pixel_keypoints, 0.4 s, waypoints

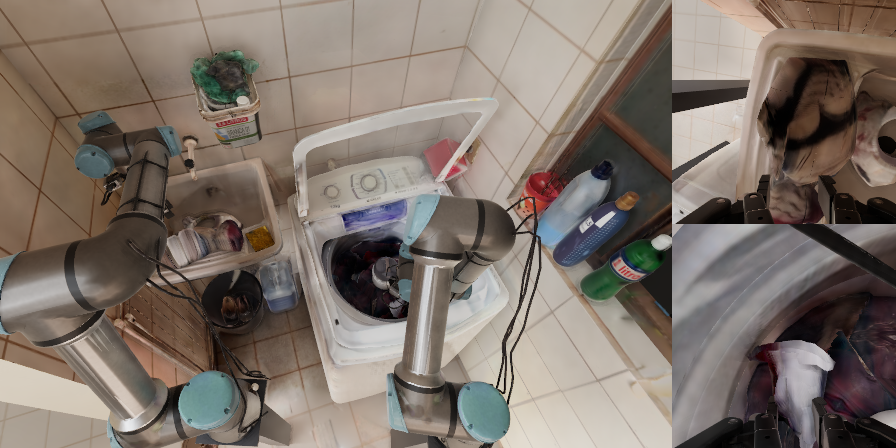R 263 294 1374, 5 68 73, -76 -45 47, 30. L -514 -42 1076, 27 68 68, -42 -55 72, 44. Camera 1737, 0 -56 -83

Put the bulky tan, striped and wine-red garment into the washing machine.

R570588509568616514564611504 L317448517340483517342501511
